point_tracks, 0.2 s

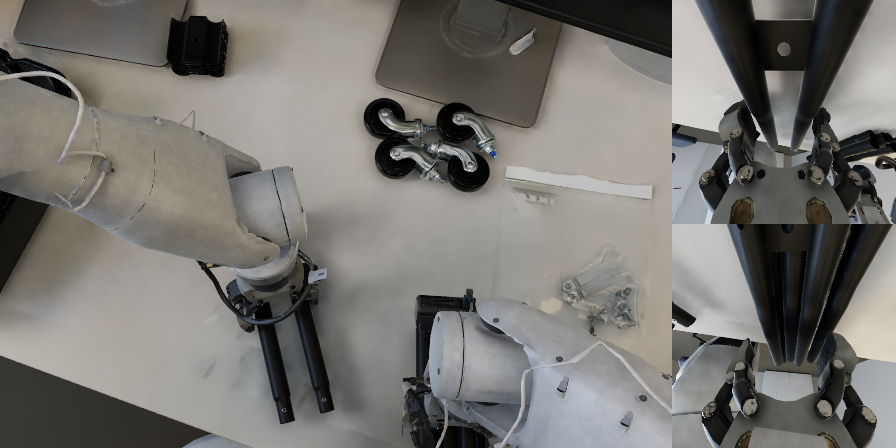R 133 236 807, -2 47 88, 100 5 -1, 91. L -72 105 883, 5 46 89, 96 -25 8, 78. Camera 898, 0 -30 -96
0: (465.9, 397.0, 0.701)
1: (400.9, 419.4, 0.807)
2: (493.7, 424.1, 0.806)
10: (268.5, 267.0, 0.777)
11: (317.2, 294.6, 0.887)
12: (244.3, 314.1, 0.879)

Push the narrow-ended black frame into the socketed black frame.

0: (463.1, 398.6, 0.712)
1: (399.0, 420.8, 0.818)
2: (491.4, 425.2, 0.818)
10: (268.2, 266.9, 0.777)
11: (302.0, 298.5, 0.886)
12: (259.6, 310.0, 0.881)
